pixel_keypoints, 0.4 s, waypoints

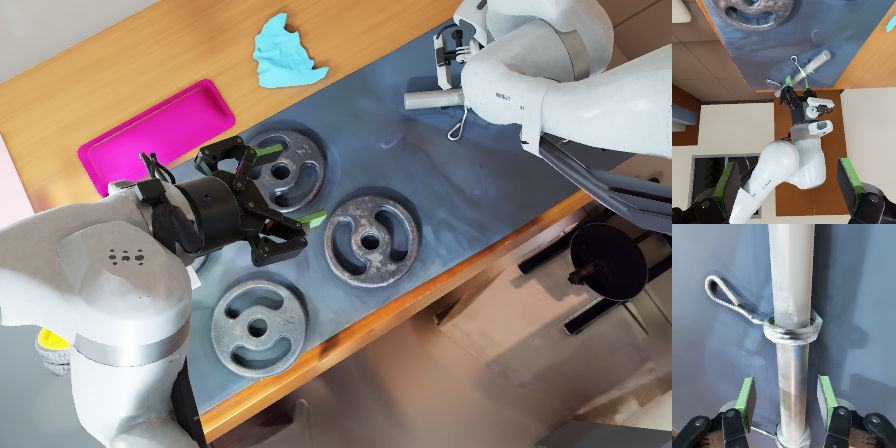R 275 -217 1063, 14 26 96, -9 -96 27, 59. L -43 -45 750, 69 -27 67, -53 -82 22, 87. Camera 1005, 0 -26 -97

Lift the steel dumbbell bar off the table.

R672256520666343519659275519 L380481500
